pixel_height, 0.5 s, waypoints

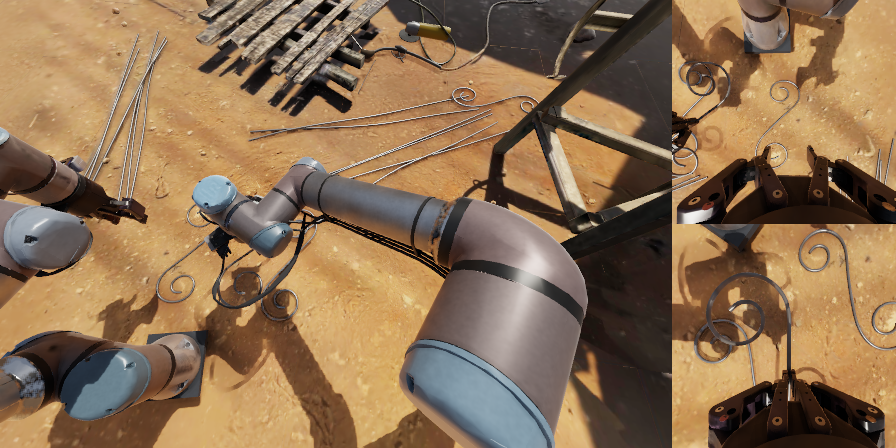R -217 704 221, 0 100 0, -62 1 78, 7. L -502 560 237, -2 100 5, -100 -2 -3, 60. Camera 788, 3 92 38, 100 -3 0

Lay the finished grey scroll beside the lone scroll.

R239251020500482500494 L130219228
